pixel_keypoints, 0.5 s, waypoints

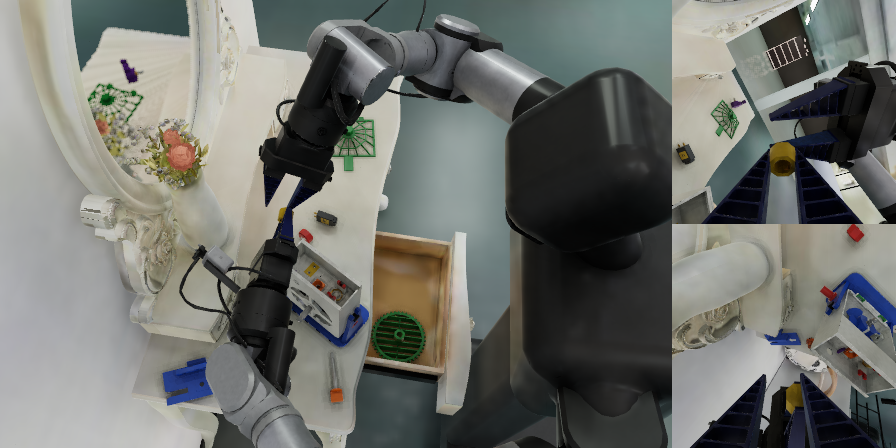R -99 -35 945, -43 64 64, 90 26 34, 36. L -87 -14 935, 10 -85 52, 38 -45 -81, 24. Camera 1124, 0 -49 -87

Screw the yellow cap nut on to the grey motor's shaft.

R512374442463456432497473432 L480655458502551467501558449
